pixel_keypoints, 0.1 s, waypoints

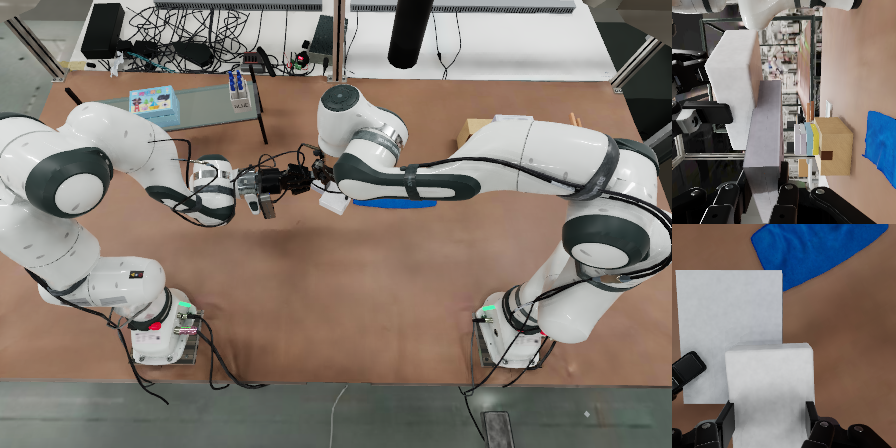R 4 -85 976, -1 41 91, 87 46 -19, 59. L -46 -131 1036, 100 -7 6, -2 40 92, 25. Camera 1159, 2 -40 -91

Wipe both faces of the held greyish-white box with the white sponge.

R500414501493447497506456505 L443437498484436487484430509
